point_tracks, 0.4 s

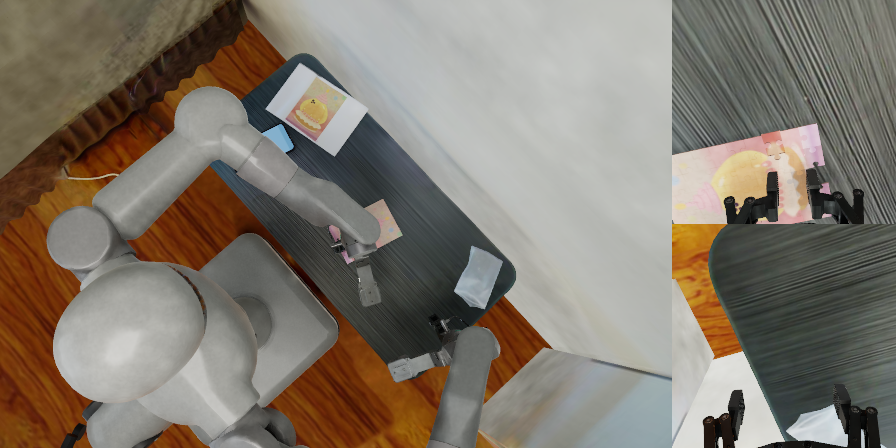R 235 252 1204, 0 12 99, -47 -88 11, 70. L 38 51 1299, 0 14 99, -95 30 -4, 22. Camera 1330, 0 -13 -99
0: (454.4, 342.9, 1.085)
1: (452.4, 356.2, 1.199)
2: (432.7, 319.7, 1.209)
10: (353.6, 239.7, 1.180)
11: (343.5, 247.9, 1.298)
12: (360.2, 242.5, 1.300)

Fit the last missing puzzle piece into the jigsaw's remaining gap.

0: (454.4, 343.0, 1.085)
1: (452.4, 356.4, 1.199)
2: (432.6, 319.6, 1.208)
10: (335.4, 216.4, 1.179)
11: (326.3, 223.6, 1.298)
12: (344.4, 223.3, 1.299)
